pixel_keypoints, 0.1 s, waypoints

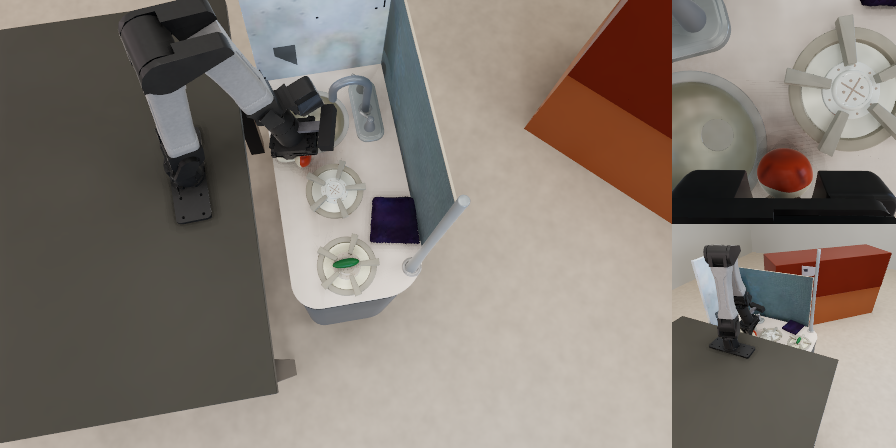R -108 -159 1122, 30 28 91, -8 96 -27, 14. Camera 1069, 0 -26 -96

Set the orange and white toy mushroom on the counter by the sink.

R430359500453387499452404501
